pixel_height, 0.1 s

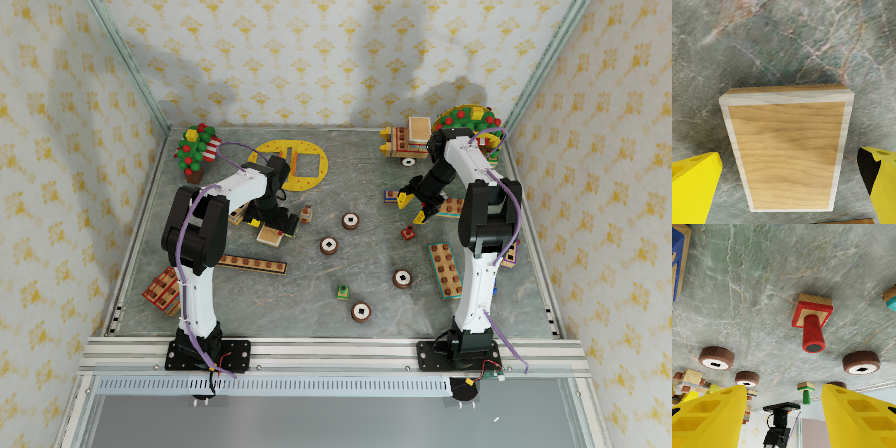R 209 861 525, -42 87 -27, 61 4 -79, 50. L -175 936 517, -1 100 -1, 95 1 -31, 92. Camera 954, 1 87 49, 100 -1 0

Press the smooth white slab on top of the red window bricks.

R410212093500500500500 L273228017499500500501
